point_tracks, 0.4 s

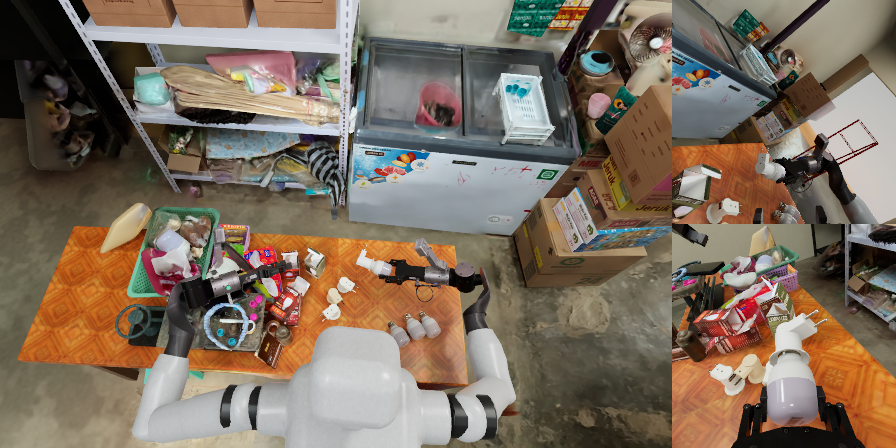R 165 154 1349, -91 -5 40, 33 -67 66, 48. L -154 122 1192, 90 -26 36, 38 2 -92, 57. Camera 1384, 0 -50 -87
0: (421.5, 273.9, 1.301)
1: (382.9, 278.1, 1.326)
2: (388.0, 262.8, 1.372)
10: (243.8, 277.9, 1.149)
11: (287.2, 267.0, 1.157)
12: (280.3, 263.8, 1.228)

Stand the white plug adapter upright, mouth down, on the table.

0: (413.4, 289.4, 1.253)
1: (374.6, 286.4, 1.250)
2: (374.9, 281.3, 1.271)
10: (279.6, 273.0, 1.147)
11: (324.0, 270.9, 1.157)
12: (315.4, 271.8, 1.227)
